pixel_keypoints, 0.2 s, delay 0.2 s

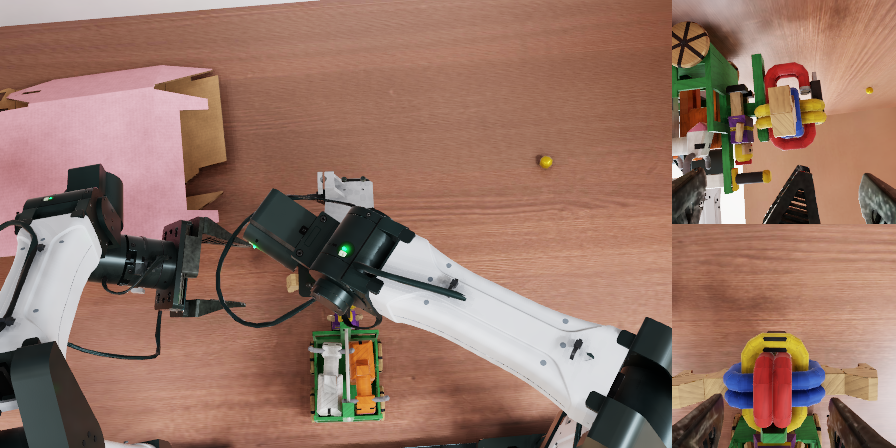R 12 47 771, 2 1 100, 100 -2 -2, 50. L -124 63 786, 83 16 53, 6 -98 20, 69. Camera 909, -1 -33 -94

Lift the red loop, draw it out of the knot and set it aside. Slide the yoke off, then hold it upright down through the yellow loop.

R509566500483558500536556500 L321557511417524512414633496
